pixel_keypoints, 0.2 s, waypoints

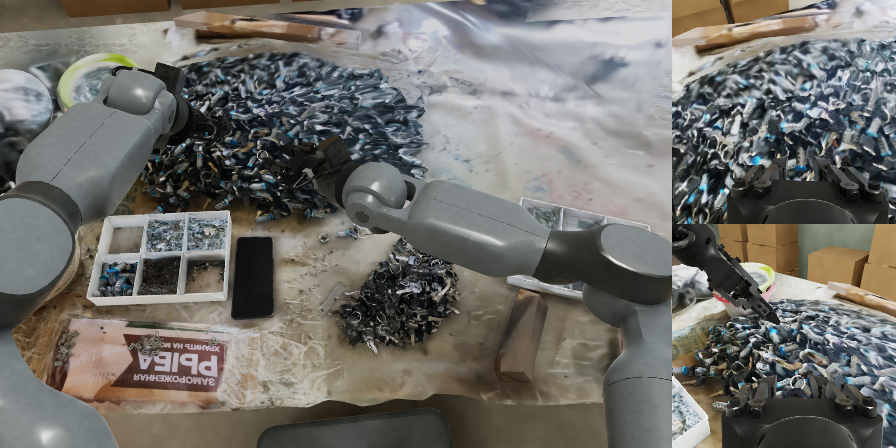R -125 -136 973, -62 -30 73, 70 -63 34, 40. L -225 -195 982, 19 -13 97, 95 28 -15, 30. Camera 931, 0 -46 -89

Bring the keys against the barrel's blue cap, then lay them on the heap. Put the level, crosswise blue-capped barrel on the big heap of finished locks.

R479408468430403469455374471 L353346469396358472370348473
